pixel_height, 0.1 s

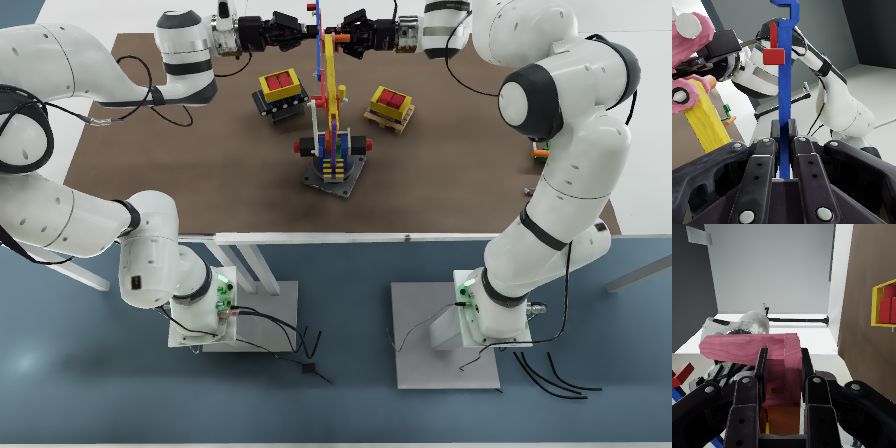R -25 695 863, -100 -2 -2, -2 100 0, 27. L -61 606 765, 100 -1 3, 0 -92 -39, 9. Camera 982, -2 91 42, 100 2 0

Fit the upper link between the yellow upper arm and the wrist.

R331036287500500500473 L313035367487501499491
